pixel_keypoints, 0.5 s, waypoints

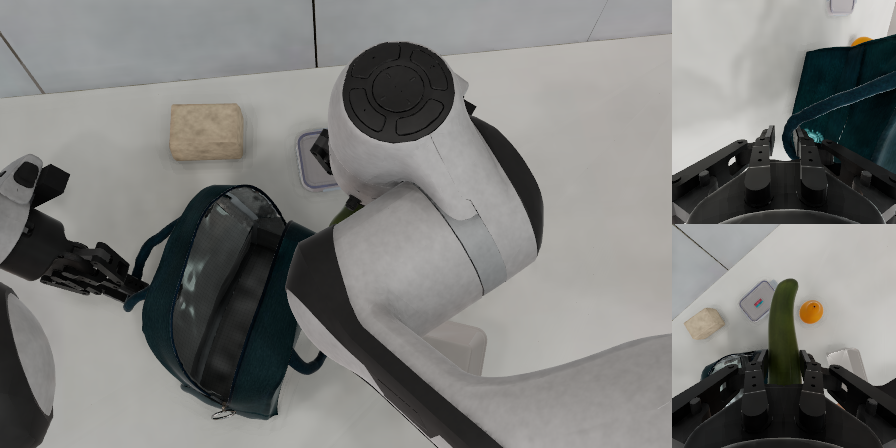R 39 -32 818, 0 15 99, 85 51 -8, 37. L -253 79 972, 68 44 59, 71 -22 -66, 24. Camera 1017, 0 -36 -93

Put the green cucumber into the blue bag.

R418535417393576417414586427 L203535500301592502283602498
